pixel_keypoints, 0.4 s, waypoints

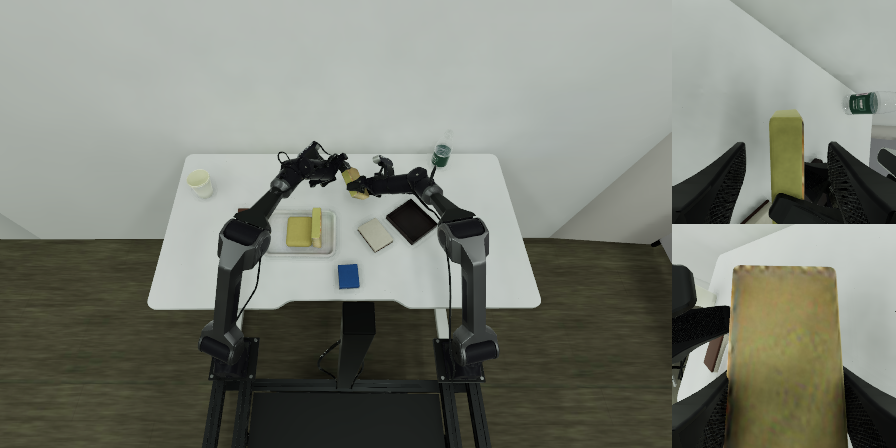R 67 -118 1139, -78 3 62, 62 9 78, 66. L 12 -170 1112, 54 -11 83, 70 -50 -52, 59. Camera 1033, 1 -50 -87

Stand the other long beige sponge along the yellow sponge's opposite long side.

R552441500517445514525447487 L491420532520412532502432529
